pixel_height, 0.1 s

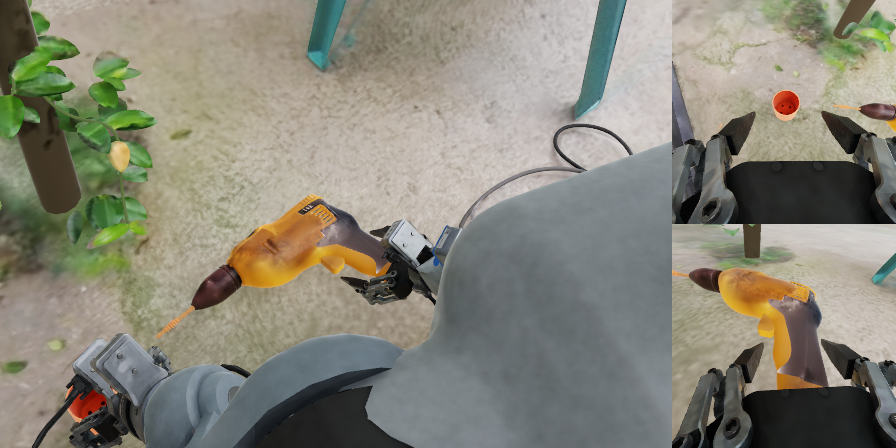R 33 1063 637, -67 55 50, 52 -13 85, 82. L -271 950 379, -52 77 38, 59 0 81, 90. Camera 1084, 0 84 55, 100 0 0

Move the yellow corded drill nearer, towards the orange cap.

R360255020500500500502 L104395134500500500501
